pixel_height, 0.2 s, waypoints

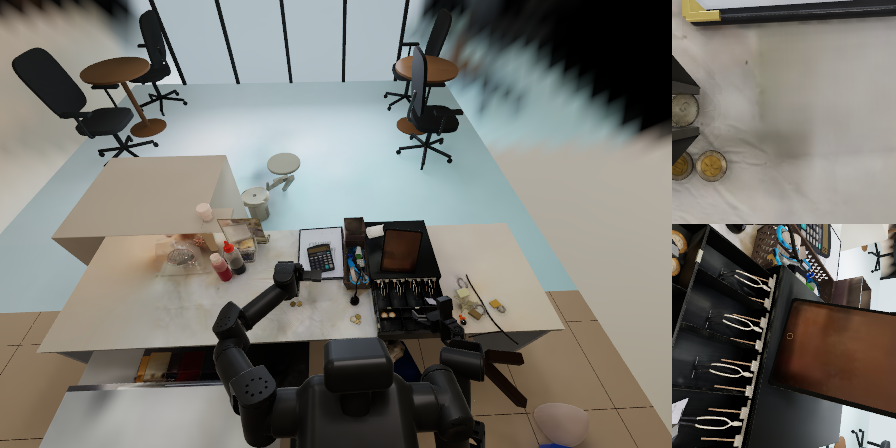R 351 1080 467, -26 55 80, 95 -1 31, 107. L -186 1212 595, 1 100 0, 2 0 -100, 24. Camera 1243, 0 77 64, 100 0 0

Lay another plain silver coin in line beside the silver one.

L299293020500497500496
